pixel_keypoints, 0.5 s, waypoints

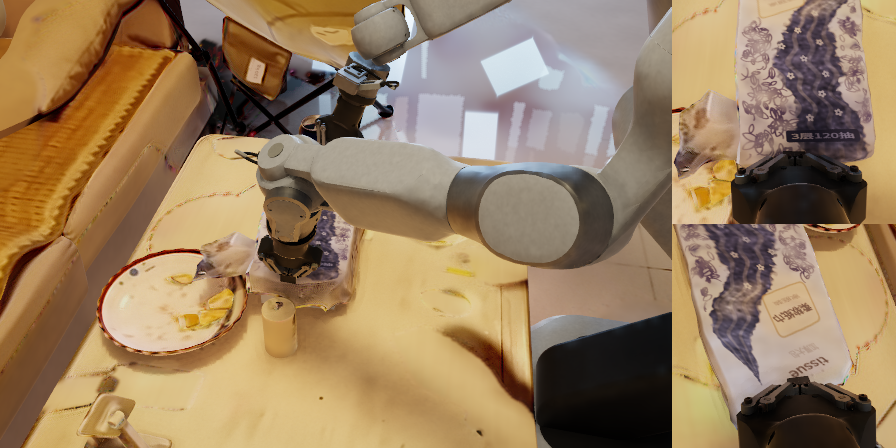R -32 -85 1349, -38 79 48, -86 -49 12, 0. L -74 97 1141, -8 54 84, 98 18 -3, 0. Camera 851, 0 -77 -64

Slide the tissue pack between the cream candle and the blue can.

R503348500483435499474427499 L449528501454587502442583502
